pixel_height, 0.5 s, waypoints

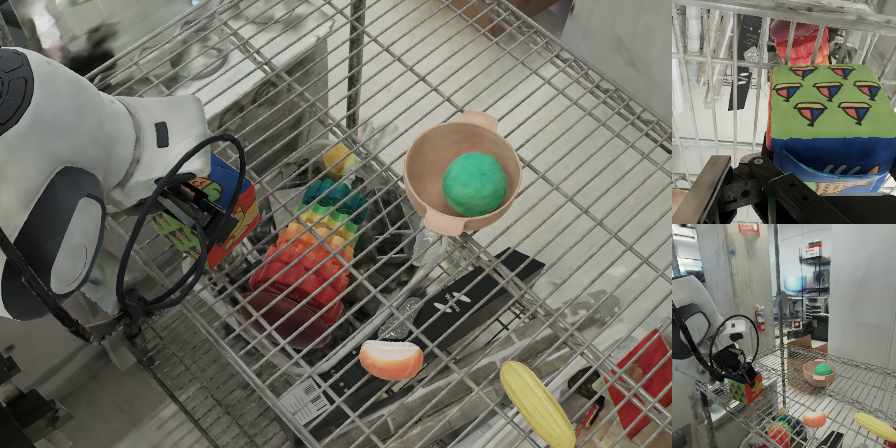R -139 787 483, 25 91 32, -78 0 62, 75. Camera 842, 0 86 50, 100 0 0

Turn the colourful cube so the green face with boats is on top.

R193193073496505503454
